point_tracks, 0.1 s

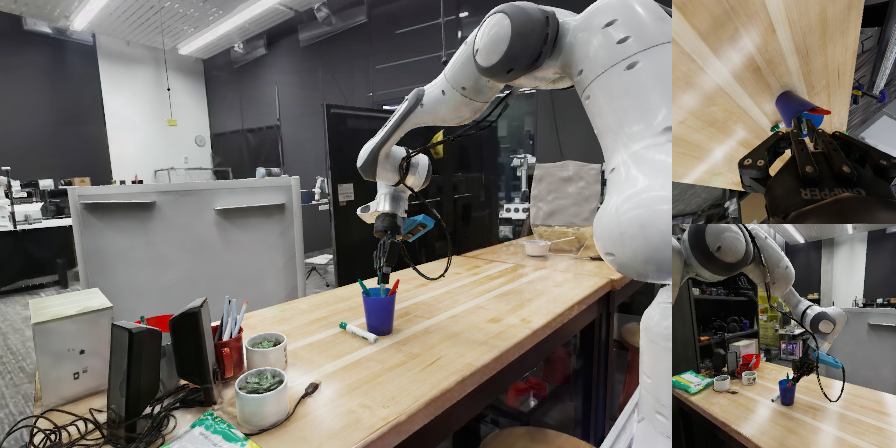R 117 137 874, -15 92 -35, 22 -32 -92, 18. Camera 358, -4 -99 -12
0: (388.2, 234.2, 0.917)
1: (380.8, 281.0, 0.892)
2: (386.1, 278.3, 0.856)

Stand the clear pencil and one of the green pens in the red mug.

0: (387.9, 229.6, 0.919)
1: (381.8, 275.5, 0.886)
2: (384.6, 274.0, 0.867)
